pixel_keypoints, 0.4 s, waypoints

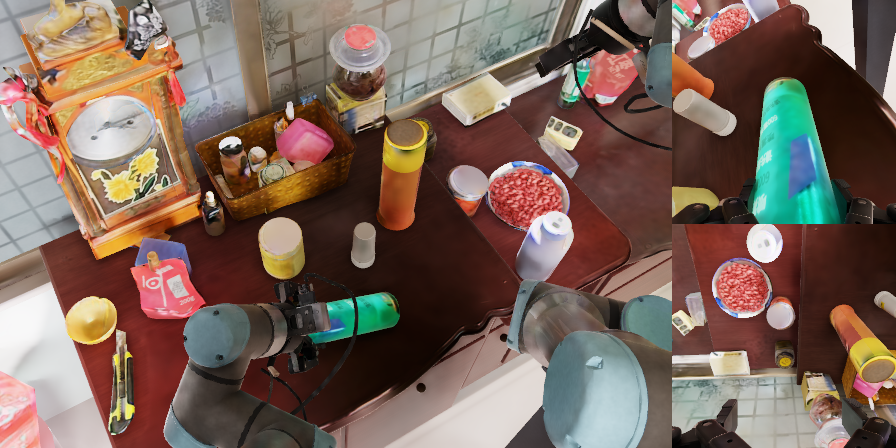R 346 -248 987, -25 14 96, -88 39 -28, 87. L -37 169 1084, 37 11 92, 19 96 -19, 65. Camera 1118, 0 -54 -84

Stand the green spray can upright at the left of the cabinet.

L441616416473636432480594418
